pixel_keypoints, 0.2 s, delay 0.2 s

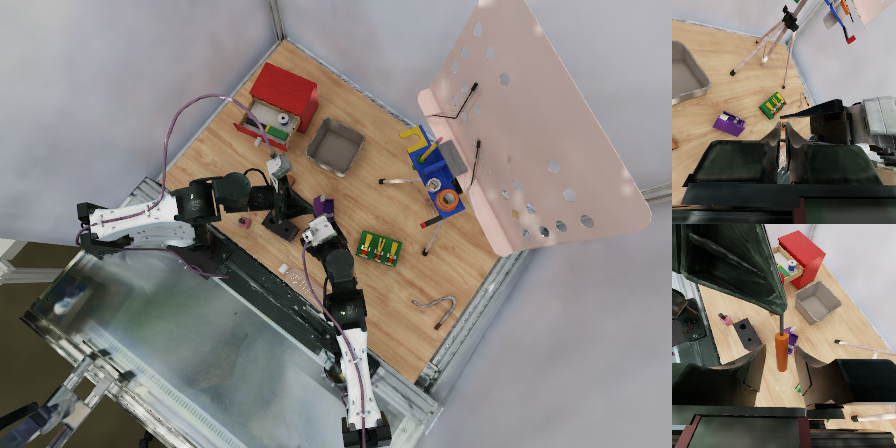R -44 6 831, -39 -78 49, 89 -46 -3, 43. L -68 -42 782, 94 -9 32, 30 65 -70, 4. Camera 1087, 1 -15 -99

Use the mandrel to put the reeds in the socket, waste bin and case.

R501561499475510499493496499 L423480500474478503471471497
